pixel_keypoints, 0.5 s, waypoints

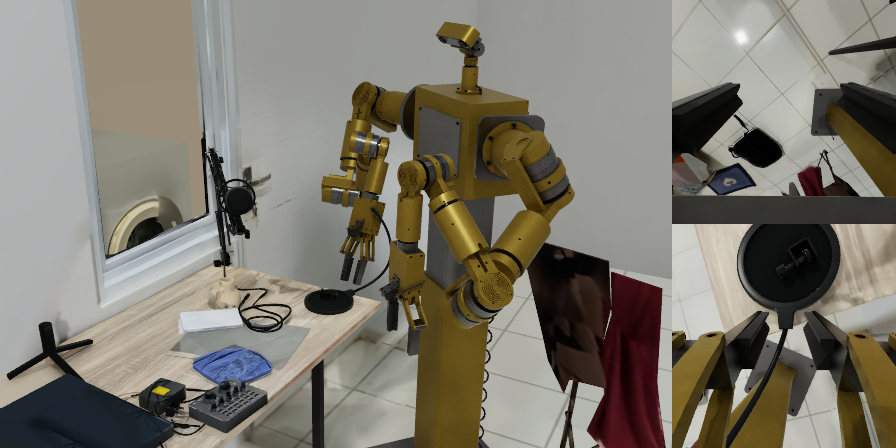R 43 151 1966, -24 97 0, -67 -16 72, 36. L 141 256 1512, -2 93 36, -34 -34 88, 91. Camera 865, 0 -94 -34

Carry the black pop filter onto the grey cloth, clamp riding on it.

R523533503516597510511595497 L568603500555660500577698500
